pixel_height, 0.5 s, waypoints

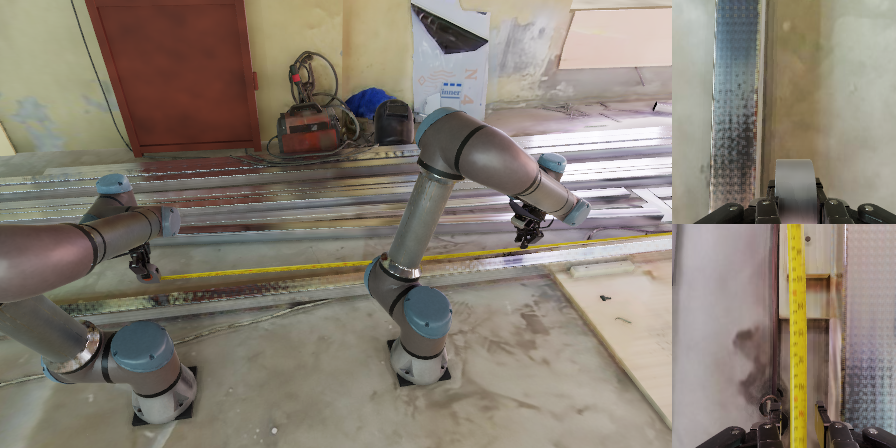R 620 917 1056, -2 100 0, 15 0 -99, 30. L -562 883 887, 0 100 0, -17 0 99, 28. Camera 1003, 0 62 78, 100 0 0

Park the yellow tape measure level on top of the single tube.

R519249053500500502499 L147271120500500500472
